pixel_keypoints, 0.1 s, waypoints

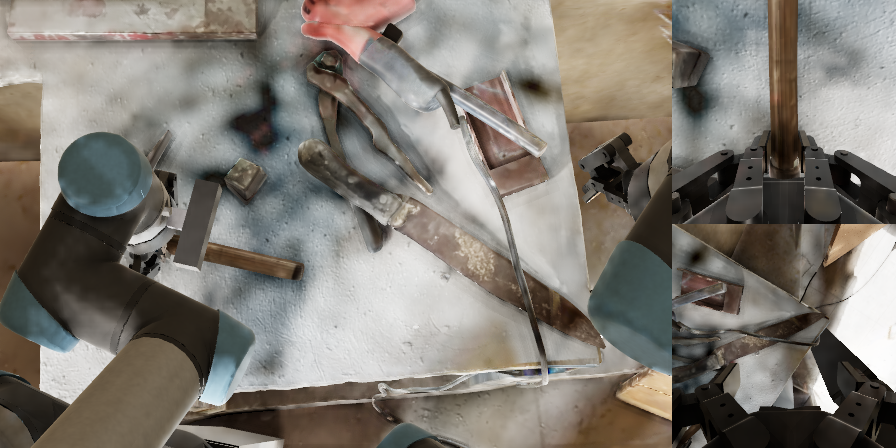R 261 8 805, -3 24 97, 59 79 -18, 85. L -206 19 1066, 0 23 97, -22 95 -22, 23. Camera 1088, 0 -23 -97

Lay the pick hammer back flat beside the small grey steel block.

R841460500 L311489507328537508333512503
